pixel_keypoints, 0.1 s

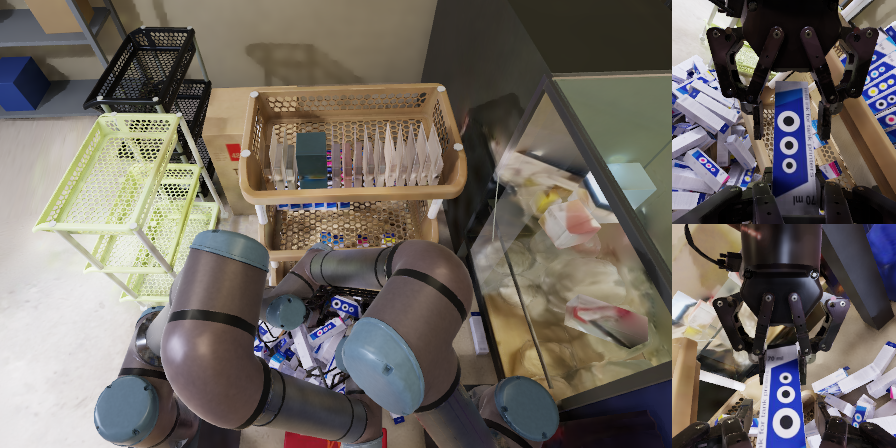R 11 228 1076, 75 16 64, -34 92 16, 63. L 60 243 1080, -32 -27 91, 34 -93 -15, 41. Camera 1028, -1 -56 -83

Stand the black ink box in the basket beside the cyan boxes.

R468614488508595488497637490 L541657495524619499522629493
